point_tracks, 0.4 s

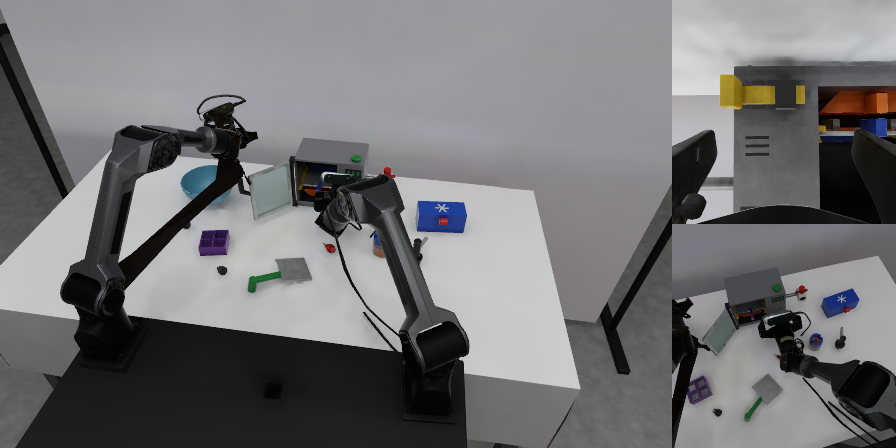R 26 -68 1332, 16 -27 95, -98 -12 13, 98. L -290 -235 1352, -17 -21 96, -97 22 -12, 25. Camera 888, 0 -76 -65
0: (339.0, 210.0, 1.219)
1: (367.1, 201.5, 1.325)
2: (324.4, 196.7, 1.340)
10: (229.3, 141.0, 1.237)
11: (223.0, 140.5, 1.350)
12: (239.1, 137.2, 1.355)

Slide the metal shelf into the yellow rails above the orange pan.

0: (339.0, 208.2, 1.239)
1: (367.4, 199.9, 1.344)
2: (325.0, 195.3, 1.361)
10: (229.2, 141.0, 1.237)
11: (222.9, 140.4, 1.350)
12: (239.3, 137.1, 1.355)
